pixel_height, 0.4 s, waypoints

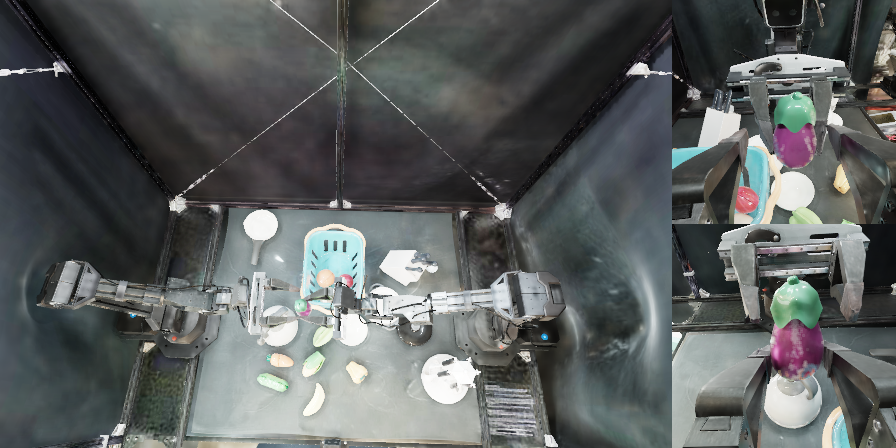R -80 976 215, -98 19 3, 2 -1 100, 36. L -102 952 222, 100 3 -1, -1 0 -100, 63. Camera 1241, 0 91 42, 100 0 0

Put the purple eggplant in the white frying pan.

R305309264499500500464 L301304298499502497500
